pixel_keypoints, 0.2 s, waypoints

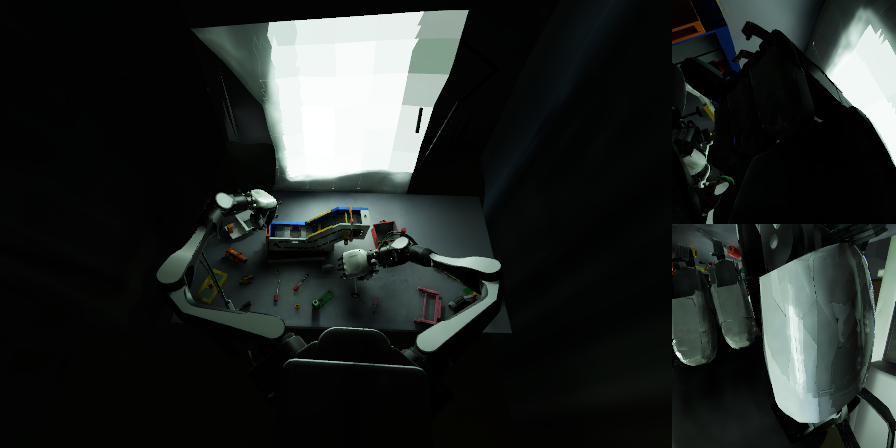R 74 195 1282, -6 73 68, 100 8 0, 6, tips 31 87 70, 33 55 74, 27 73 8, 43 70 -3, 56 69 -17. L -250 10 1251, 31 81 50, 50 -59 63, 0, tips 28 -81 75, 28 -54 76, 22 -72 16, 38 -71 6, 54 -70 -5. Camera 1221, 2 -54 -84

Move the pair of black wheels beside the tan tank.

R518545505515578505518578505t500500500i500500500 L416462500432502500429507500t500500500i500500500
